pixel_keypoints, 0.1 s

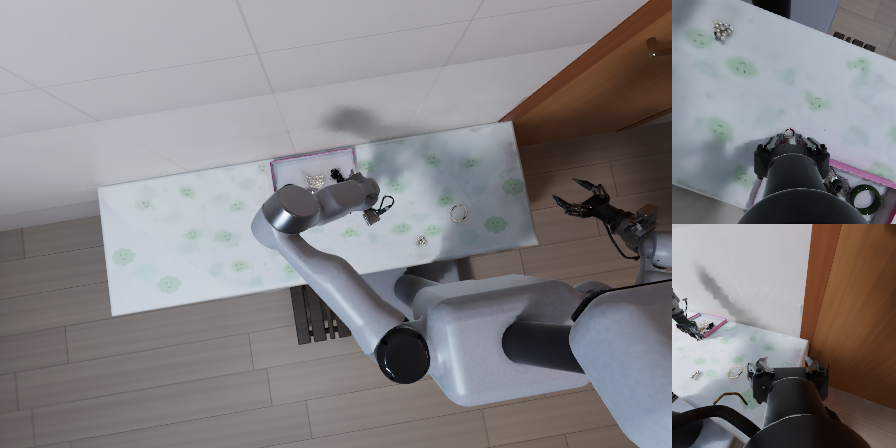R 710 -113 1067, -45 -60 66, 84 -54 8, 88. L 73 -66 1281, -1 8 100, -86 50 -5, 27. Camera 1284, 0 -8 -100

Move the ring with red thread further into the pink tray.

L522466492515477493524470493
